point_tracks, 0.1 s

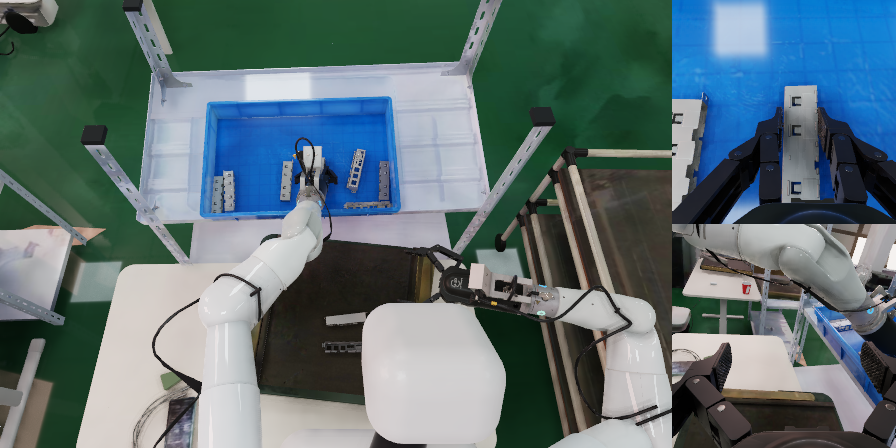R 130 106 881, -97 -15 20, 21 -93 30, 99. L -49 -167 1253, 5 -46 89, 100 1 -6, 28. Camera 1363, -1 -48 -88
0: (458.2, 285.8, 0.857)
1: (393.9, 303.6, 0.863)
2: (403.3, 248.1, 0.899)
10: (315.4, 182.7, 1.147)
11: (327.5, 167.3, 1.252)
12: (311.2, 167.3, 1.254)

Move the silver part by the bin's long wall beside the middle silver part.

10: (315.6, 182.9, 1.148)
11: (330.8, 167.6, 1.252)
12: (308.5, 167.6, 1.256)
